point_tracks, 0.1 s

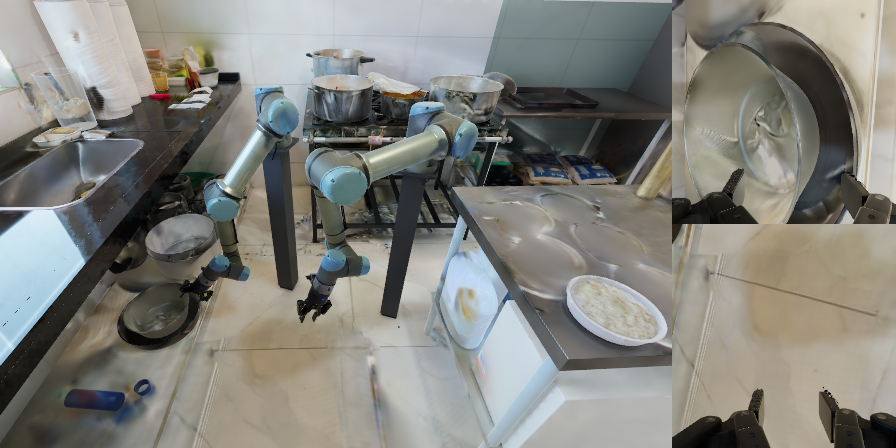R -109 370 1253, -34 81 48, 88 9 47, 48. L -717 367 1570, -65 63 42, 76 49 43, 79. Camera 1421, 2 -80 -60
0: (317.7, 297.0, 1.196)
1: (300.0, 318.9, 1.237)
2: (315.9, 318.2, 1.269)
10: (201.2, 285.4, 1.519)
11: (199.3, 302.8, 1.592)
12: (179.9, 294.9, 1.549)

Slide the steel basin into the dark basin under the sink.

0: (317.7, 297.0, 1.195)
1: (299.9, 319.0, 1.237)
2: (316.0, 318.2, 1.269)
10: (204.0, 284.2, 1.516)
11: (201.5, 301.8, 1.589)
12: (181.0, 292.7, 1.541)
